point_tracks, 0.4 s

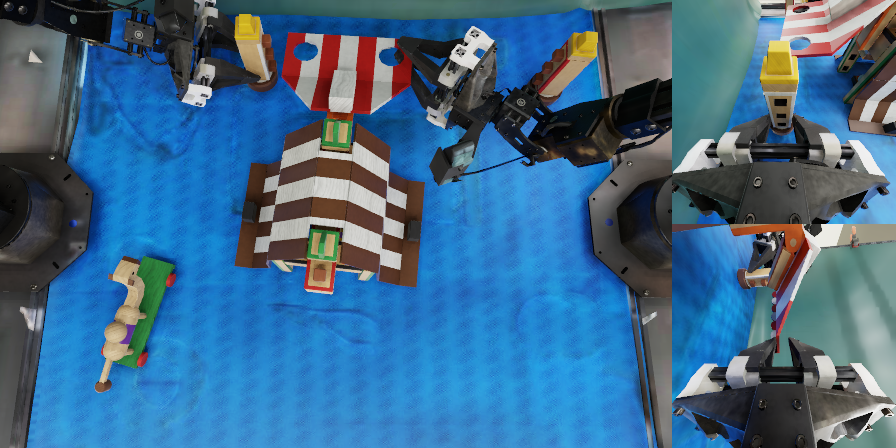R 94 -223 604, -80 -58 16, 0 -27 -96, 19. L -129 -239 692, 86 9 50, 1 98 -19, 31. Camera 678, 0 -20 -98
0: (486.3, 102.3, 0.585)
1: (405.6, 62.4, 0.623)
2: (410.0, 43.6, 0.586)
10: (165.7, 40.5, 0.632)
11: (249.2, 79.4, 0.687)
12: (250.3, 48.1, 0.697)

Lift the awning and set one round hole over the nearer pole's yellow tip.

0: (485.8, 96.7, 0.575)
1: (405.4, 48.2, 0.602)
2: (409.8, 33.6, 0.563)
10: (165.7, 40.5, 0.632)
11: (249.6, 69.7, 0.690)
12: (250.0, 57.4, 0.694)
